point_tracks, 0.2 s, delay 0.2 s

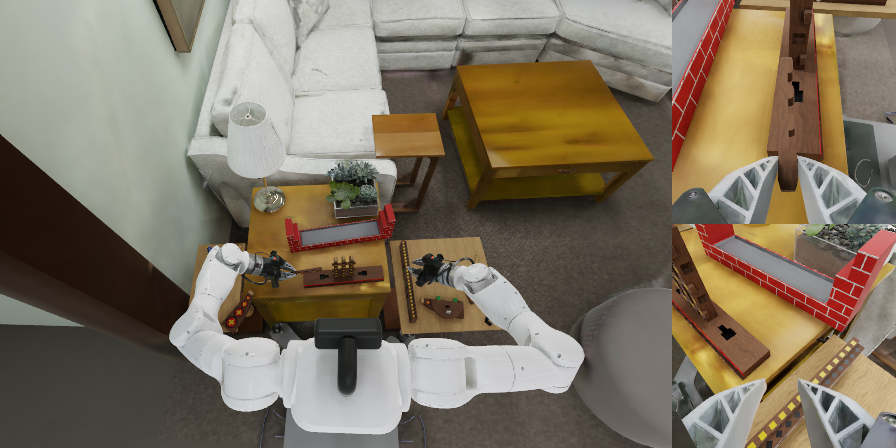R 291 162 1330, -54 -8 84, 67 -65 37, 31. L -172 194 1399, 73 25 64, 16 84 -51, 13. Camera 1389, -1 -50 -87
0: (438.1, 273.1, 1.230)
1: (409.2, 271.6, 1.321)
2: (417.1, 262.2, 1.340)
10: (267.0, 267.8, 1.322)
11: (293.1, 276.8, 1.390)
12: (292.3, 269.3, 1.407)

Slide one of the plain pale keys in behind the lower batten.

0: (438.0, 273.1, 1.230)
1: (409.2, 271.5, 1.321)
2: (417.0, 262.2, 1.340)
10: (273.4, 267.6, 1.322)
11: (298.7, 276.1, 1.393)
12: (298.5, 271.5, 1.403)
